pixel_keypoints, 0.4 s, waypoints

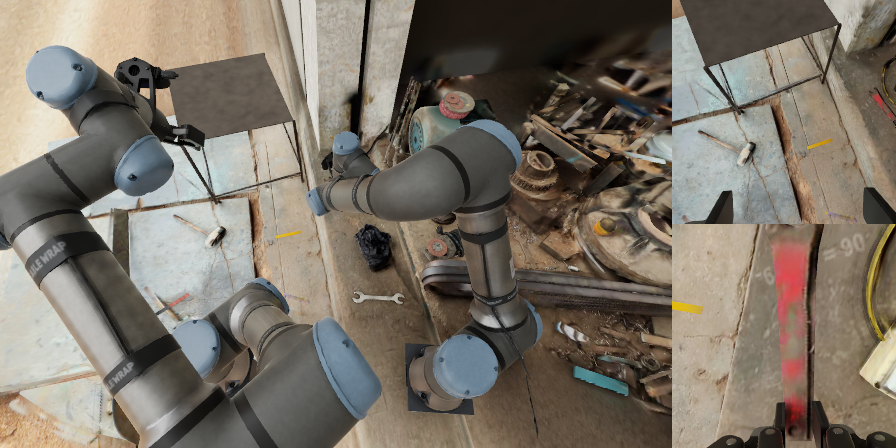R 23 -73 1244, -2 50 86, 91 -35 23, 22. L -332 -166 735, 2 5 100, 100 5 -2, 87. Camera 1073, 2 -50 -87

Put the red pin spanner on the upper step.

R504440502500471504506468500
